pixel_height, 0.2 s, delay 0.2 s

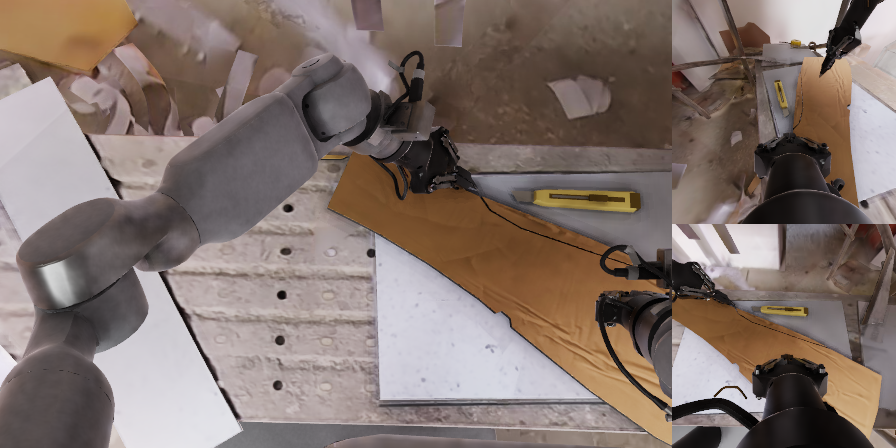R 352 1071 210, -1 93 37, 100 0 2, 0. L 191 1102 367, 68 72 -13, -24 5 -97, 0. Camera 1124, 0 96 27, 100 0 0

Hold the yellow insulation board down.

R606295053500500500500 L470201028500500500500
